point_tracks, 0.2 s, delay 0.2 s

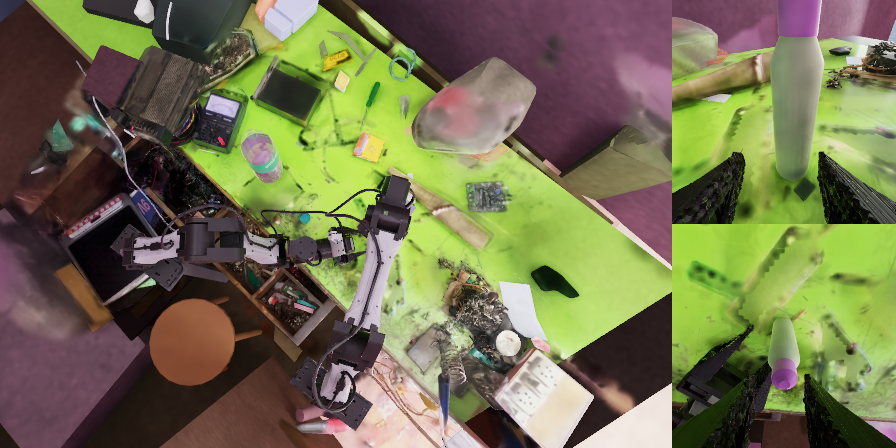R 110 28 1085, 4 16 99, 79 60 -13, 35. L 77 50 1189, 97 -16 19, 19 97 -17, 52. Camera 1506, 0 -18 -98
0: (383.5, 228.0, 0.967)
1: (371.2, 228.6, 1.089)
2: (388.9, 241.9, 1.082)
10: (321.2, 249.5, 1.166)
11: (366.8, 255.1, 1.183)
12: (361.5, 229.4, 1.195)

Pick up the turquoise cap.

0: (378.3, 239.6, 0.936)
1: (360.1, 226.4, 1.052)
2: (380.7, 236.4, 1.058)
10: (303.7, 243.8, 1.135)
11: (349.2, 251.2, 1.166)
12: (344.4, 225.1, 1.178)
